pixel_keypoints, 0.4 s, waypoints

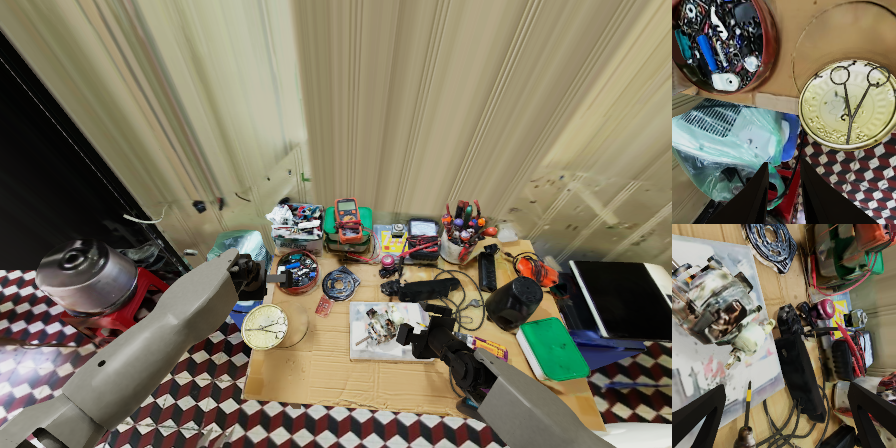R 216 251 787, -26 -17 95, 24 -97 -10, 89. L -214 178 848, 2 40 92, 3 92 -40, 23. Base. Camera 936, -2 -62 -79

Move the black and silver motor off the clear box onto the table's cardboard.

R593703493569698494561644493 L412579500424608498425581502 B500500500
